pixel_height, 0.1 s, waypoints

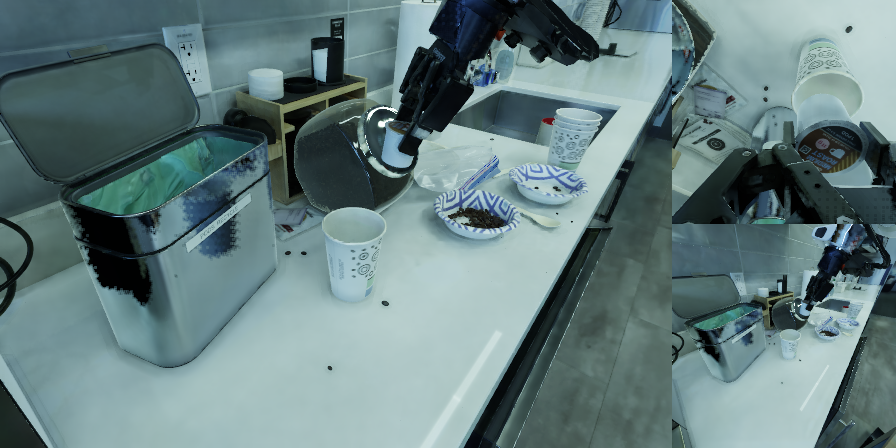R 85 179 477, -39 92 1, 8 5 -100, 50. Camera 408, 1 54 84, 100 -1 0

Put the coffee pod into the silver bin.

R332103278498520510460
